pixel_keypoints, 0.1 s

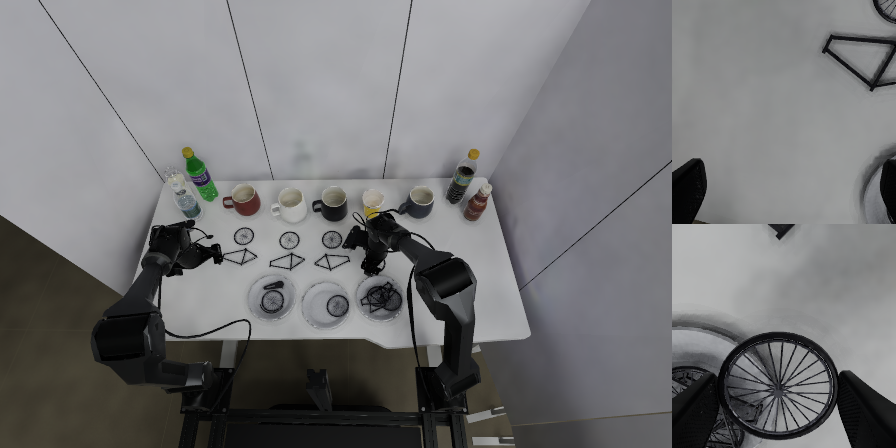R 115 115 1100, 1 50 87, 42 -79 45, 67. L -378 114 1019, -4 37 93, 95 -27 15, 99. Camera 1077, -1 -51 -86

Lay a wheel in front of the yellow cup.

R543515525532557525545529519 L350542500387551501341571499
